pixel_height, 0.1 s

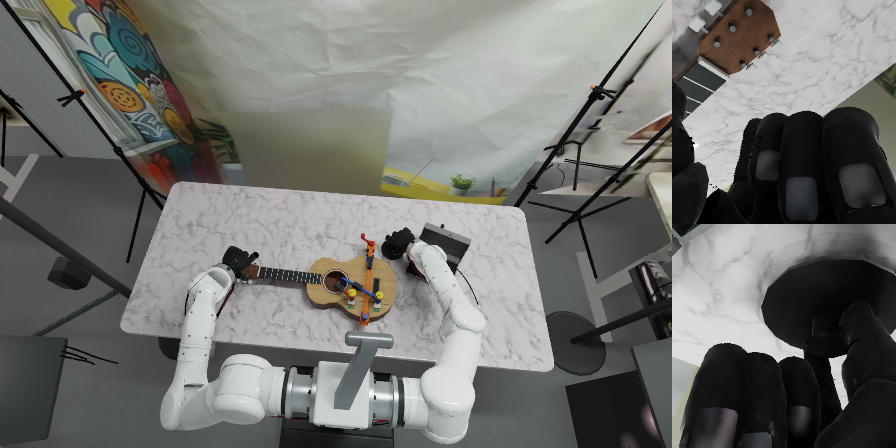R 239 1384 682, -50 87 -7, 15 0 -99, 23, tips 20 -136 207, 31 -153 191, 12 -122 113, 25 -126 115, 25 -115 98. L -327 1241 531, 10 99 -1, 13 0 99, 56, tips -30 132 197, -19 197 201, -9 130 109, -4 126 98, 9 126 85. Camera 1416, 0 87 50, 100 0 0

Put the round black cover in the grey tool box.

R393247040500500500477t500500500 L244268175500500500503t501500500i500499500r500500500
